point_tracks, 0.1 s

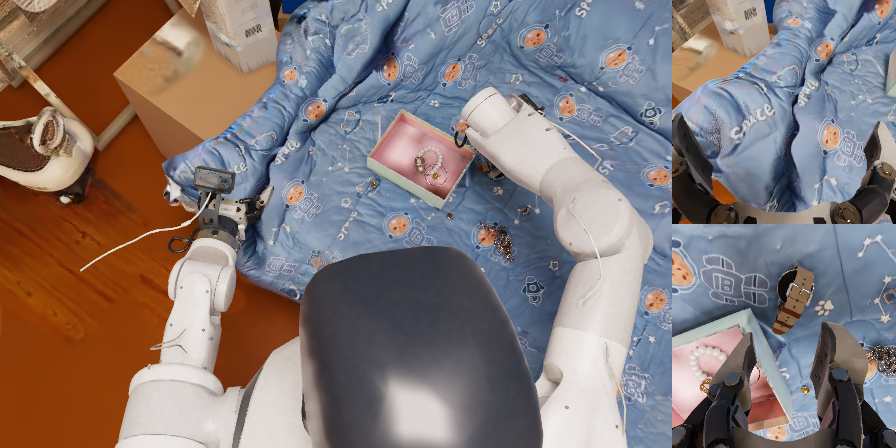R 341 -142 1279, 25 16 95, 59 75 -28, 46. L -186 -88 1142, 17 -79 59, 98 16 -6, 126. Camera 1239, 0 -34 -94
0: (492.5, 142.5, 1.164)
1: (482.2, 147.8, 1.288)
2: (502.5, 169.8, 1.269)
10: (223.0, 228.1, 1.072)
11: (277.0, 185.0, 1.138)
12: (203.9, 173.1, 1.147)

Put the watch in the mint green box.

0: (496.3, 139.2, 1.162)
1: (490.1, 144.4, 1.285)
2: (507.3, 168.3, 1.265)
